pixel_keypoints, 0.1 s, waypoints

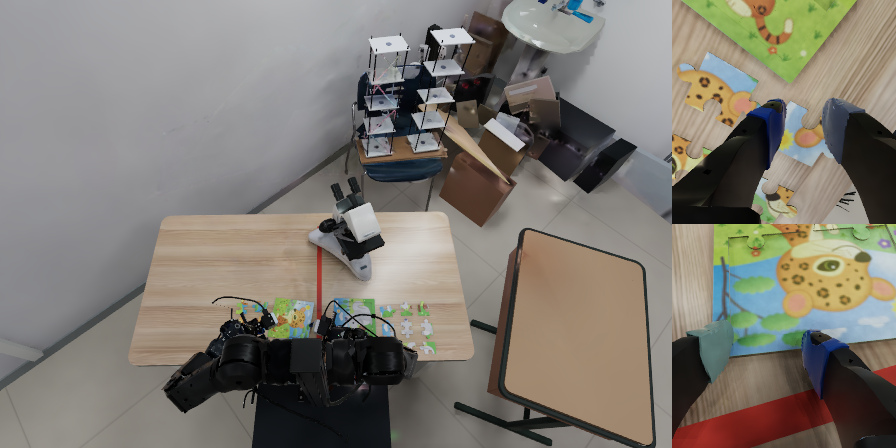R -97 381 1301, -84 4 54, 27 -83 48, 40. L -245 382 1261, 29 33 90, 50 74 -44, 21. Camera 1329, 1 -51 -86

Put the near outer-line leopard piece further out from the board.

R505673504475683507481654511 L422647519440670509439647514
